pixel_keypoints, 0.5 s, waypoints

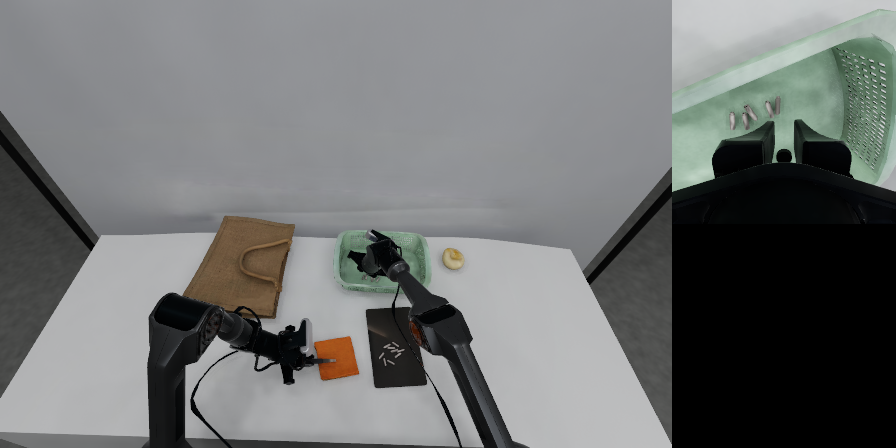R 95 144 1135, -13 34 93, -89 -45 5, 16. L -72 363 953, 63 48 61, -6 -76 65, 12. Camera 989, -2 -67 -74

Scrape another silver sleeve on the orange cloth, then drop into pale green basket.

R543548444541572447528560450 L440685501473697496473708505
